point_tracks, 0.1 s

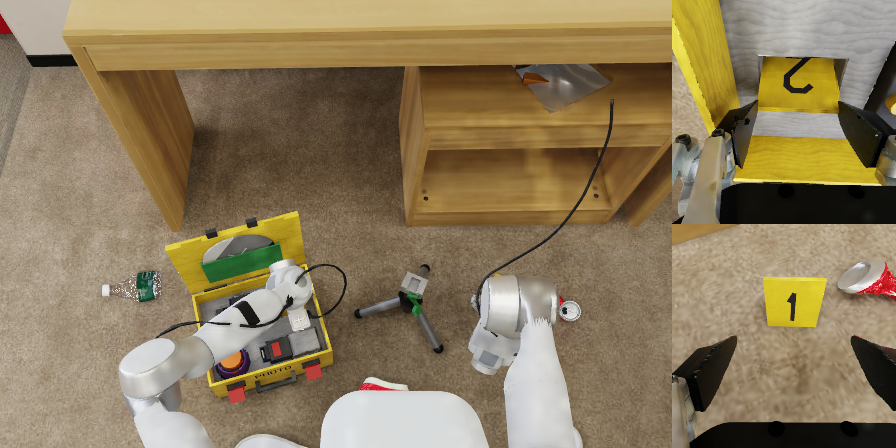R 428 197 1581, 31 -22 93, 90 37 -21, 89. L -116 196 1570, -7 18 98, -96 26 -12, 66. Camera 1581, -1 -47 -88
0: (496.5, 315.7, 1.470)
1: (479.4, 291.0, 1.593)
2: (519.5, 307.6, 1.570)
10: (291.1, 296.5, 1.452)
11: (275.2, 304.0, 1.565)
12: (307.2, 295.0, 1.575)

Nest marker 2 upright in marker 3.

0: (496.5, 315.8, 1.470)
1: (479.3, 290.9, 1.593)
2: (519.5, 307.6, 1.570)
10: (291.2, 296.3, 1.453)
11: (279.5, 302.6, 1.566)
12: (303.0, 296.0, 1.574)
